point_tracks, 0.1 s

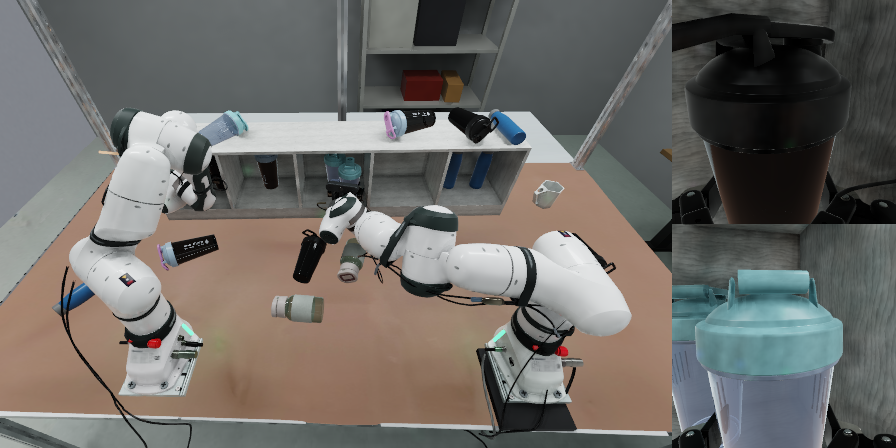R 59 -172 1359, 26 -63 74, 97 16 -20, 77. L -511 -232 1426, 32 -48 82, 95 21 -25, 77. Camera 967, -1 -71 -70
0: (343.1, 199.4, 1.271)
1: (338.8, 181.7, 1.369)
2: (361.3, 184.7, 1.349)
10: (202.6, 181.6, 1.328)
11: (230.0, 173.4, 1.414)
12: (211.1, 169.6, 1.438)

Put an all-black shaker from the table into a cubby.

0: (342.9, 200.3, 1.274)
1: (343.0, 183.3, 1.368)
2: (356.0, 185.0, 1.357)
10: (202.5, 181.6, 1.328)
11: (225.9, 172.6, 1.419)
12: (214.7, 170.4, 1.433)
